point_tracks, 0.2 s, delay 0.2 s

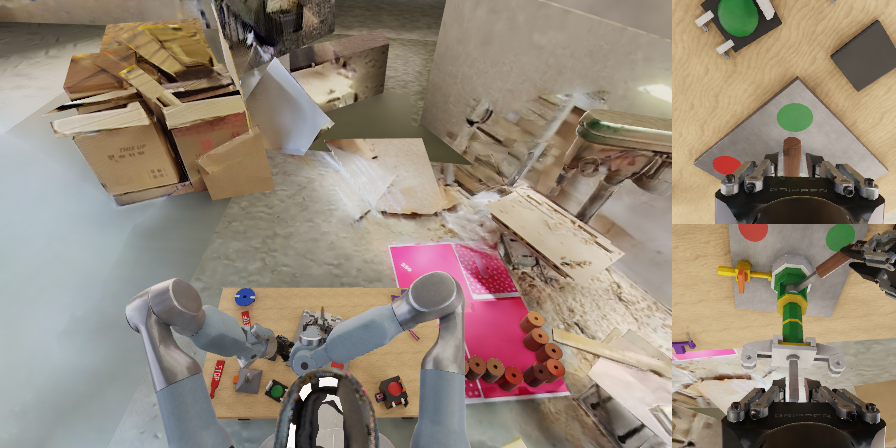R -49 322 1134, 6 -5 100, -99 -9 5, 21. L -143 469 1246, 41 38 83, -54 -62 56, 30. Camera 1676, 2 -68 -74
0: (317.3, 332.5, 1.015)
1: (327.4, 320.0, 1.133)
2: (315.4, 318.7, 1.135)
10: (279.5, 347.8, 1.147)
11: (294.2, 344.8, 1.260)
12: (300.6, 356.0, 1.232)

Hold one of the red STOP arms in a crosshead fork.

0: (330.2, 332.9, 1.001)
1: (335.6, 320.8, 1.122)
2: (323.4, 319.7, 1.120)
10: (276.4, 347.3, 1.132)
11: (291.4, 344.3, 1.246)
12: (298.0, 355.7, 1.217)
